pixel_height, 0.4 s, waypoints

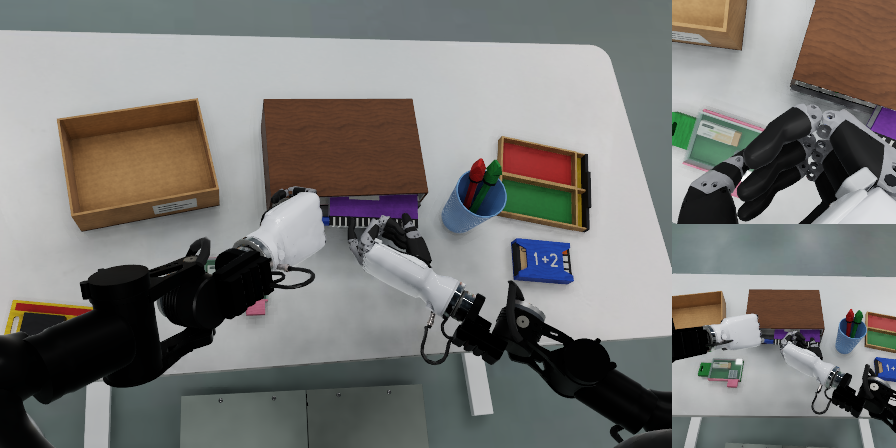R 207 824 325, -10 59 80, -99 -2 -11, 73, tips -45 107 189, -41 194 200, -49 123 148, -68 130 138, -87 137 128. L 58 812 288, -10 97 24, 92 0 39, 39, tips 36 108 189, 38 182 200, 43 125 148, 65 130 140, 85 134 133. Camera 911, 15 92 35, 99 -17 0

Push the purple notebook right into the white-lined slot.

R382229081507500500505t500500500i500500500 L282234099500500500506t500500500i500499500
